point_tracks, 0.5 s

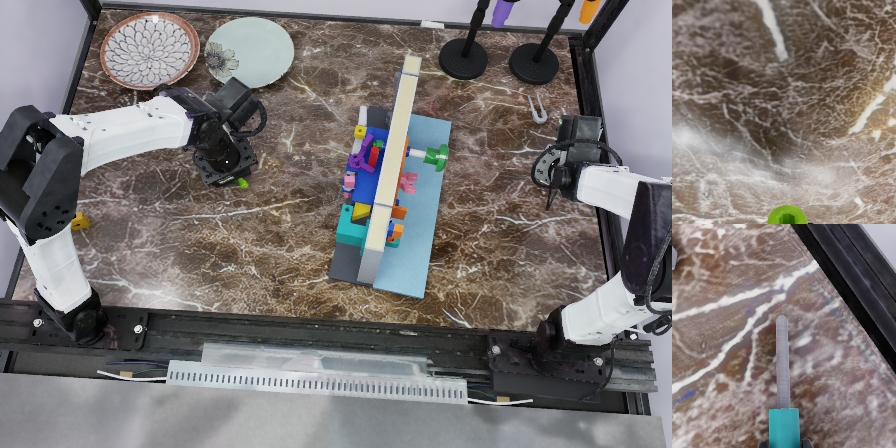R 447 -110 1020, 33 -17 93, 84 50 -21, 12. L -184 -89 992, 13 31 94, 91 -41 1, 15. Camera 926, 2 -39 -92
0: (565.6, 173.3, 0.909)
1: (552.9, 164.8, 1.023)
2: (568.0, 172.5, 1.017)
10: (219.3, 150.8, 0.879)
11: (249.2, 174.5, 0.992)
12: (232.6, 182.1, 0.992)

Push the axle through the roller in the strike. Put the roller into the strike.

0: (588.4, 144.1, 0.828)
1: (575.7, 137.9, 0.941)
2: (586.0, 143.1, 0.937)
10: (214.3, 154.1, 0.857)
11: (252.3, 177.1, 0.965)
12: (243.0, 180.8, 0.969)
